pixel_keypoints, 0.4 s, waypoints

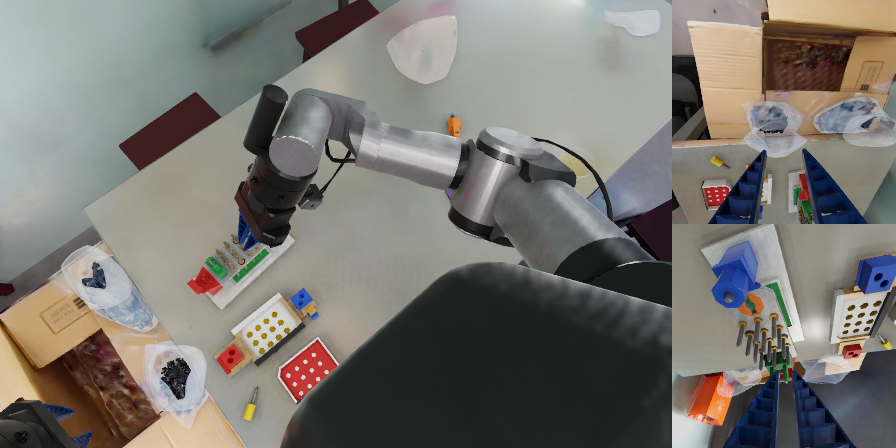R -163 34 782, -42 57 70, 51 79 -34, 12. L -373 289 634, -6 22 97, -71 -70 12, 35. Camera 886, 0 -36 -93

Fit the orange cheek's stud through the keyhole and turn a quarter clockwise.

R489450527460478540470495554 L192832500233779500255817500
